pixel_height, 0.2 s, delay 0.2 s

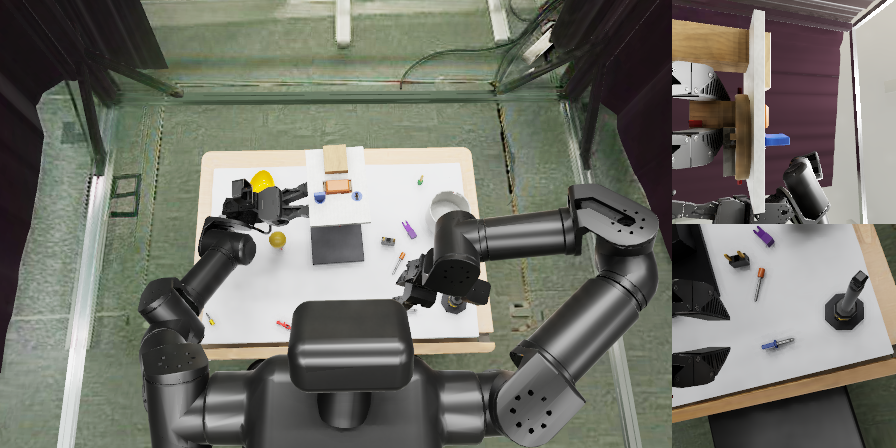R 160 1178 250, -17 98 12, -25 7 -96, 32. L 1 1045 441, 93 -35 6, 7 0 -100, 28. Camera 1334, 1 94 34, 100 -1 0

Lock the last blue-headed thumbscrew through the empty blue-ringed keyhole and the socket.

R402302109494478493501 L333195288500500500486
